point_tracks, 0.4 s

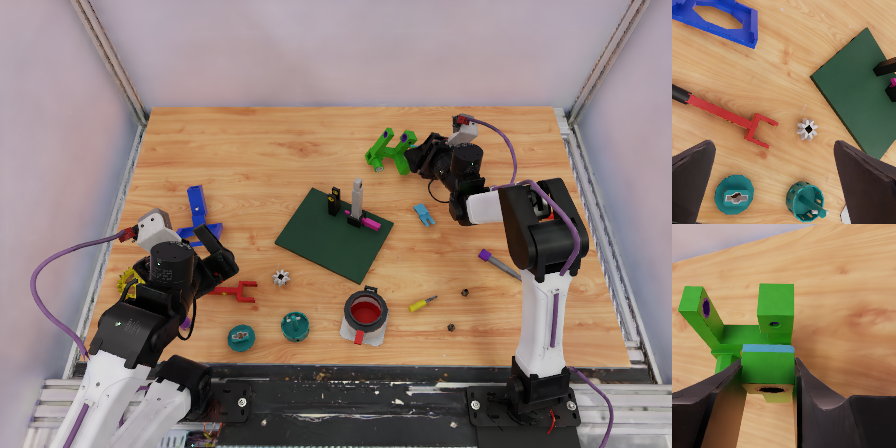R 186 -167 1116, -36 -66 66, 85 5 52, 32. L -233 73 855, -6 -41 91, 86 -48 -16, 88. Camera 954, -2 -52 -86
0: (441.2, 183.8, 1.037)
1: (406.7, 151.6, 1.102)
2: (423.6, 154.5, 1.129)
10: (192.5, 301.8, 0.745)
11: (231.6, 250.5, 0.846)
12: (182.6, 278.7, 0.863)

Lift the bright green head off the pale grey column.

0: (439.5, 186.3, 1.043)
1: (407.8, 154.5, 1.112)
2: (420.1, 156.6, 1.132)
10: (192.5, 301.7, 0.745)
11: (231.6, 250.5, 0.846)
12: (182.6, 278.6, 0.863)
